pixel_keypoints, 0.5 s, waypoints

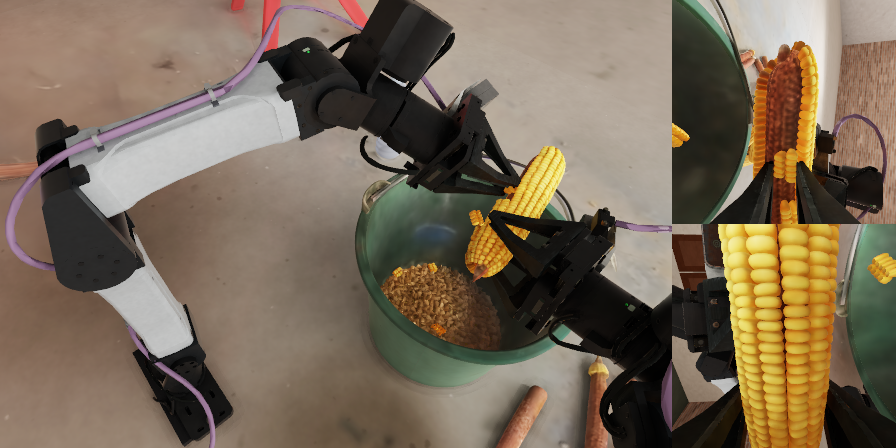R 165 14 446, -64 -58 50, 3 63 77, 46. L 183 -46 473, 86 48 15, 36 -38 -85, 15. Camera 725, 1 -62 -79

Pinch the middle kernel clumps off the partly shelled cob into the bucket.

R767639501658513540653531461 L582325541678394542661414533
